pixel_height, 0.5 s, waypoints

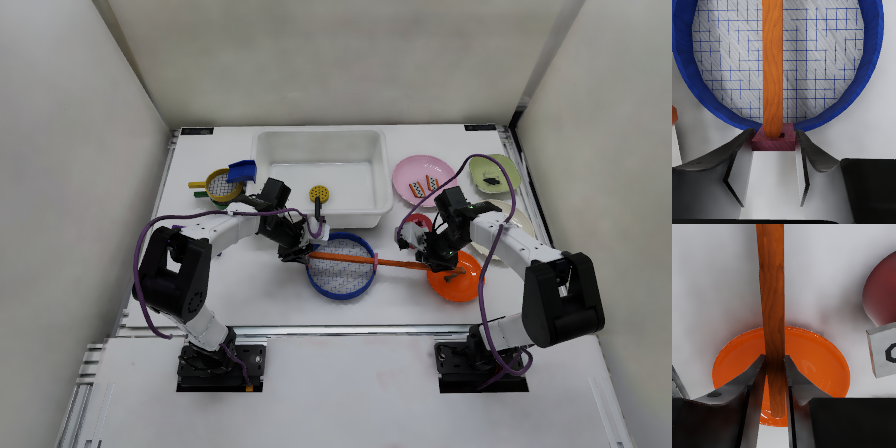R 250 897 422, -34 94 2, 9 1 100, 14. L -74 888 451, 68 73 -6, -8 0 -100, 32. Camera 959, 0 85 52, 100 0 0

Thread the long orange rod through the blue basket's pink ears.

R435266062499500500486 L307253078500500500493
